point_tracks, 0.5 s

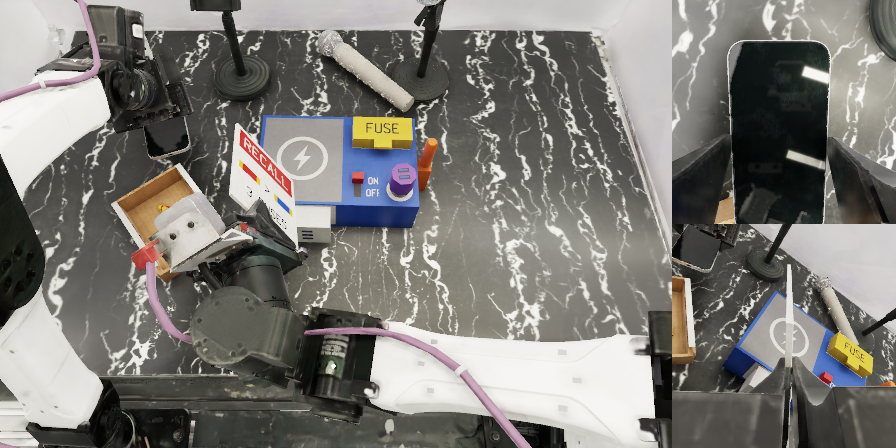R -92 -16 522, -30 -82 49, 83 -48 -30, 4. L -297 -186 775, -16 -25 96, 95 -29 8, 71. Camera 717, 0 -42 -91
0: (280.0, 305.7, 0.464)
1: (247.2, 214.9, 0.526)
2: (263.2, 204.9, 0.519)
10: (142.2, 114.8, 0.660)
11: (186.2, 106.2, 0.778)
12: (133.3, 120.9, 0.771)

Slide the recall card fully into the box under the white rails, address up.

0: (266.3, 368.0, 0.431)
1: (233.1, 258.0, 0.484)
2: (251.7, 256.3, 0.492)
10: (156.0, 103.2, 0.610)
11: (188.4, 99.9, 0.727)
12: (157.4, 107.6, 0.723)
